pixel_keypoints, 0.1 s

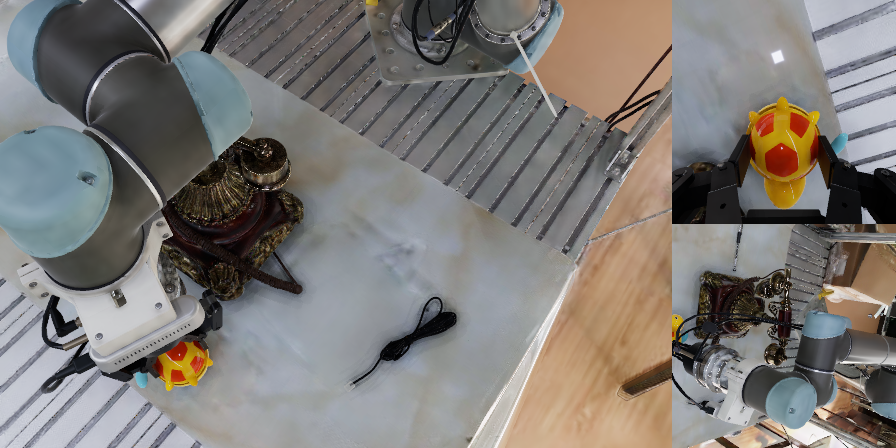R -191 157 701, -2 48 88, -84 47 -28, 59. Camera 750, 3 -49 -87

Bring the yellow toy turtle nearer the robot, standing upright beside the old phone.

R313633470354674466325699482
